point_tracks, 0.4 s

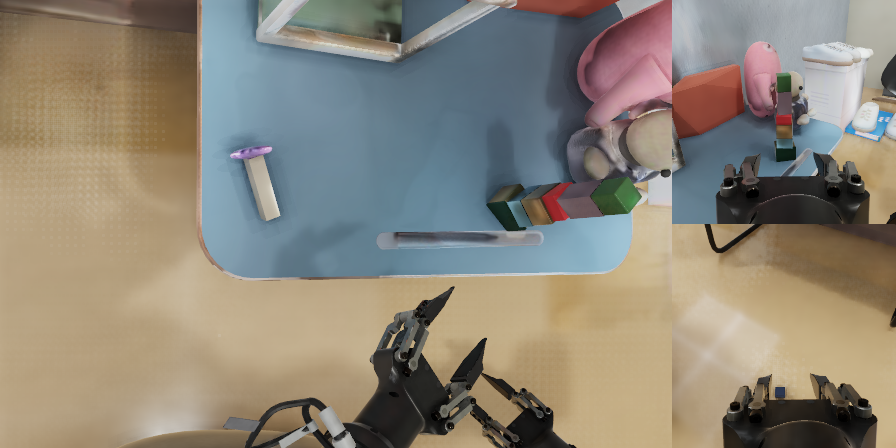R 209 245 1012, -63 -51 59, 77 -54 35, 44. L 124 93 651, 57 -52 64, 54 82 19, 61. Camera 716, 39 -5 -92
0: (538.8, 442.1, 0.942)
1: (459.7, 399.9, 1.001)
2: (489.2, 373.2, 1.023)
10: (401.7, 405.9, 0.575)
11: (484.8, 352.8, 0.659)
12: (442.6, 286.4, 0.643)

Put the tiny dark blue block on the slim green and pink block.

0: (527.6, 449.6, 0.965)
1: (451.5, 407.4, 1.025)
2: (480.4, 381.9, 1.048)
10: (401.5, 405.7, 0.575)
11: (485.0, 353.3, 0.659)
12: (442.3, 285.9, 0.643)
